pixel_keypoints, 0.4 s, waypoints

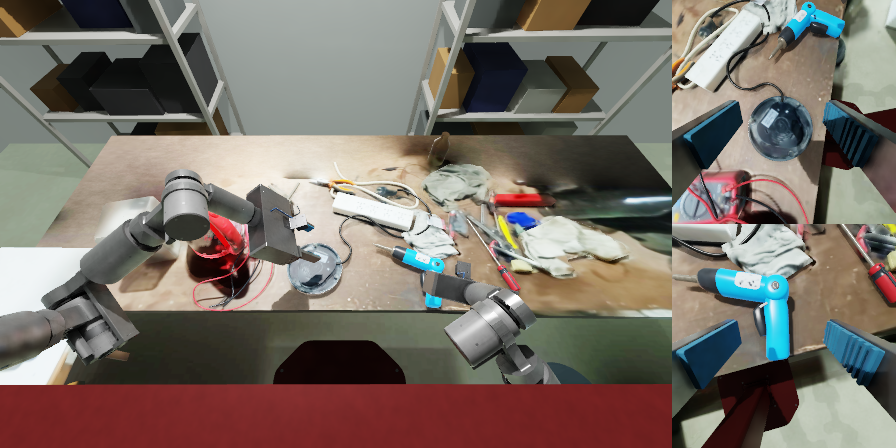R 266 142 646, 12 11 99, 97 21 -14, 74. L -59 43 636, 57 33 75, 22 82 -53, 74. Base. Head 0 57. Camera 729, -1 -54 -84

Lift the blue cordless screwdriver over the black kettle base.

R629599500591582500632596500 L437502500479554500472502500 B507500500
